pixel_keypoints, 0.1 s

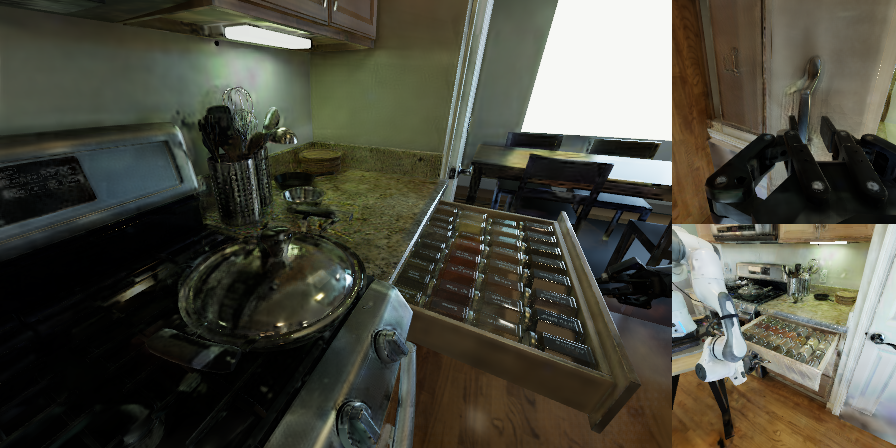R 667 161 706, -76 23 60, -43 -88 -21, 30. Camera 358, -1 -89 -46

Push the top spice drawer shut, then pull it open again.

R822588501756610503751583502
